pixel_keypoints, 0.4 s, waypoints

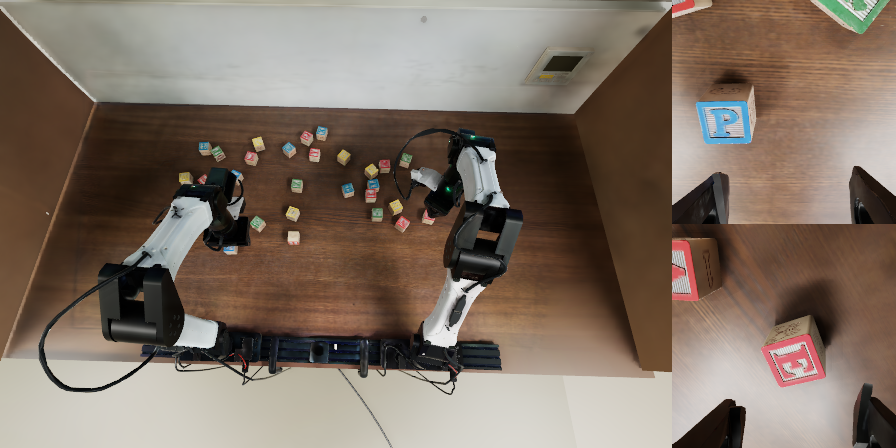R 276 -45 936, -8 47 88, 60 -68 42, 55. L -259 47 892, 1 40 92, 100 -2 0, 56. Camera 933, 0 -36 -93

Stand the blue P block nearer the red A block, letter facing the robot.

R614432502585477506613471489 L382486521408521512382521511
